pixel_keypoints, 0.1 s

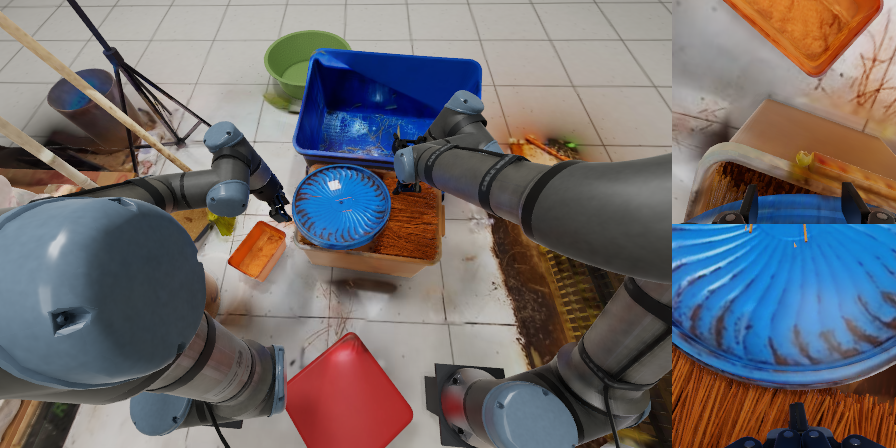R 189 -101 855, -34 55 77, -19 -84 52, 0. L -148 -39 828, 29 46 84, -19 -83 52, 60. Camera 1015, -3 -45 -89

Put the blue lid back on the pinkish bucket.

R581413504560457504558450504 L433448505451468501454496507
